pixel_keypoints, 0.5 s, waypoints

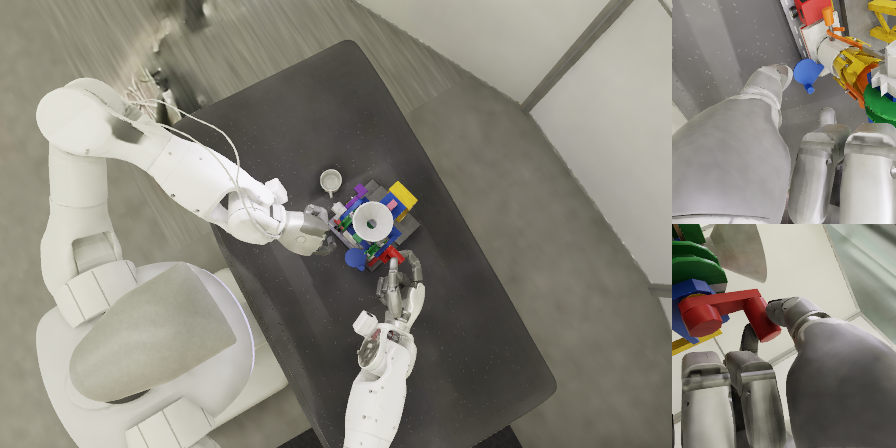R 132 71 1004, -34 -92 -22, -53 37 -76, 15, tips -45 -86 192, -43 -108 192, -23 -77 97, -4 -81 91, 15 -88 82. L -40 19 1071, 30 -19 93, 88 42 -20, 47, tips -48 70 199, -46 126 199, -21 75 100, -1 76 94, 18 83 84. Camera 1322, 0 -16 -99

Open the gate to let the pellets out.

R575627497560550494555559499t500501500 L462516516495511515465498519t499498500i499503500r500500500
